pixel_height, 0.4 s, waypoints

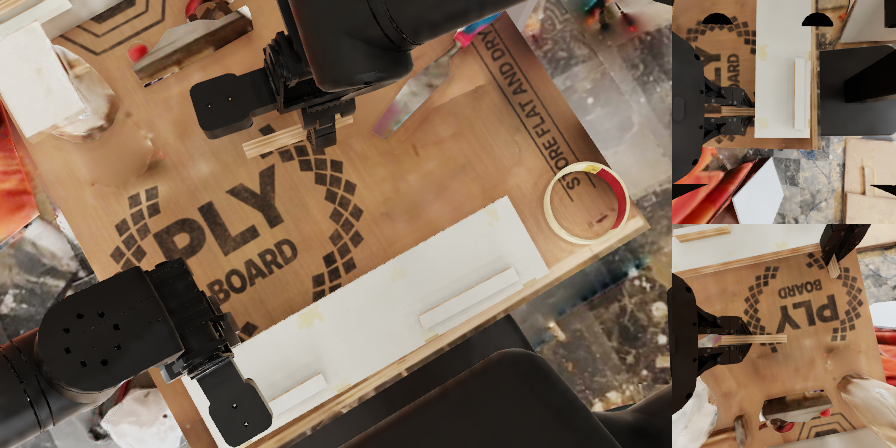R -24 944 281, -3 100 -1, -34 0 94, 15. L -146 975 38, -3 100 5, -87 0 -49, 15. Camera 1006, 0 99 17, 100 0 0

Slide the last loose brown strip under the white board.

R319133070500463501485 L209337032500500500485
